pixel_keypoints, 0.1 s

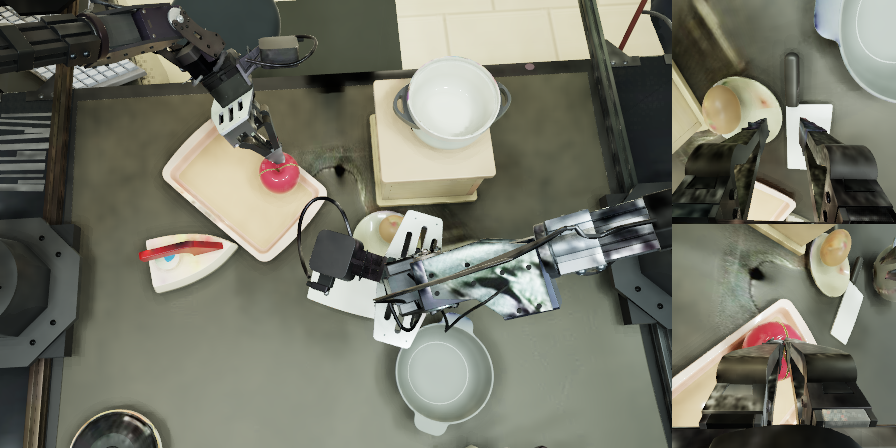R -82 -95 756, 55 60 58, 18 59 -78, 0. L 81 75 707, -6 10 99, -26 96 -11, 24. Camera 774, -1 -27 -96

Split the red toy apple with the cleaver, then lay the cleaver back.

R385304500441394500443405500 L594579530559617517569564525
